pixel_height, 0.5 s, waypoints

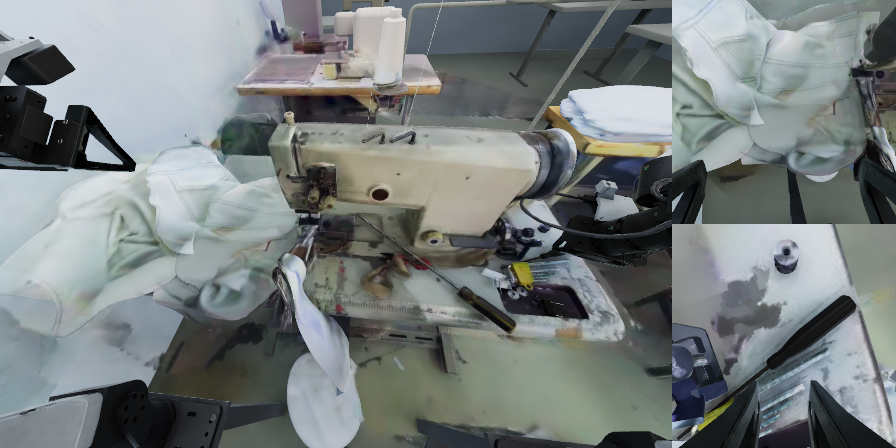R 472 410 248, 15 92 37, 92 1 -40, 34. L -329 153 240, 5 87 49, 100 -1 -9, 98. Camera 476, -4 78 63, 100 5 0

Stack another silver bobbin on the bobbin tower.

R527289036502504498501 L088162322
